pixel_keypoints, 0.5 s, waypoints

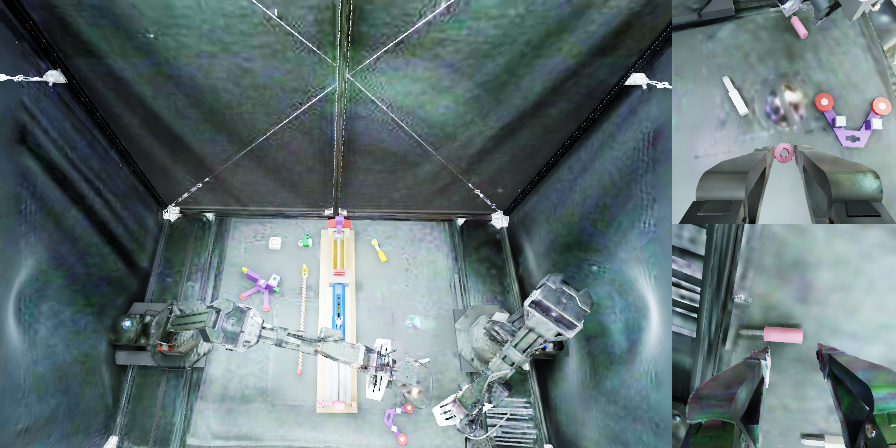R 337 515 1048, 15 52 84, -95 32 -3, 34. L 157 428 1051, 52 52 68, -25 85 -46, 16. Camera 1216, 2 -45 -89

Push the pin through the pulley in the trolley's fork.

R622771496624769500613786492 L537711500554732504556721497
